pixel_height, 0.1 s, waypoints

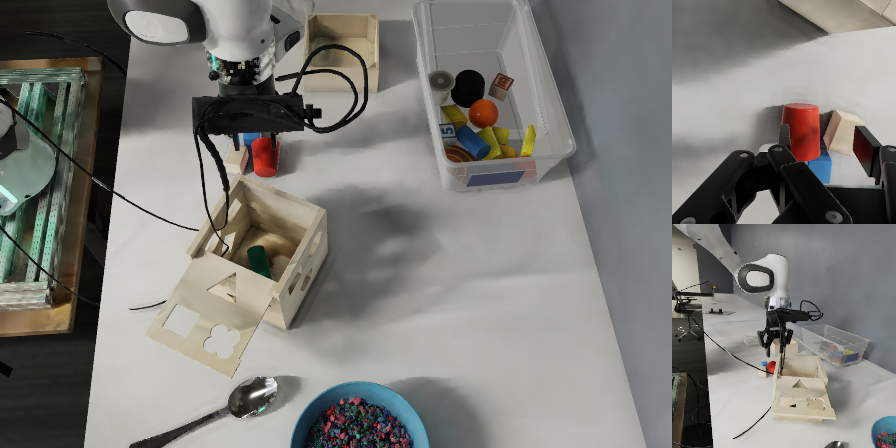R -121 780 542, -2 100 -3, -100 -2 -8, 52. Camera 884, 0 89 46, 100 0 0

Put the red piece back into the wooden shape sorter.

R261140092502502498500
